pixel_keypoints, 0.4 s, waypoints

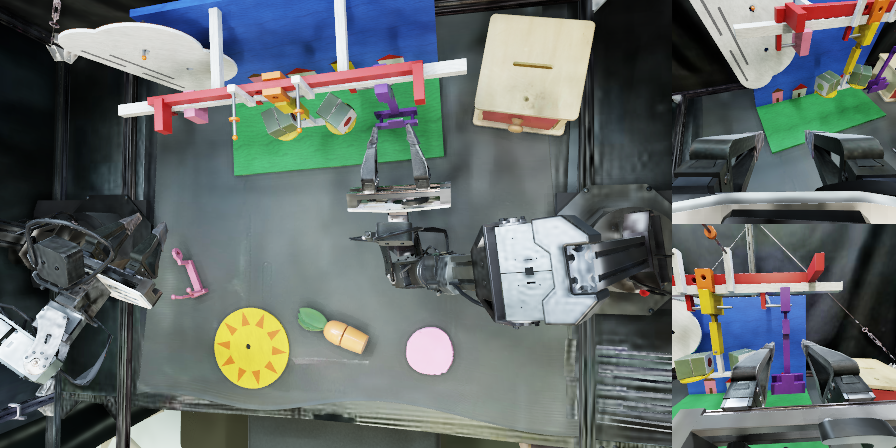R 79 -128 679, -13 -93 -35, 97 -4 -24, 40. L -270 1 693, 40 -78 49, 91 30 -27, 38. Camera 875, -23 -5 -97

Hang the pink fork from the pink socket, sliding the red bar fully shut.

R561487497533371497578365497 L262636583332553566301526565
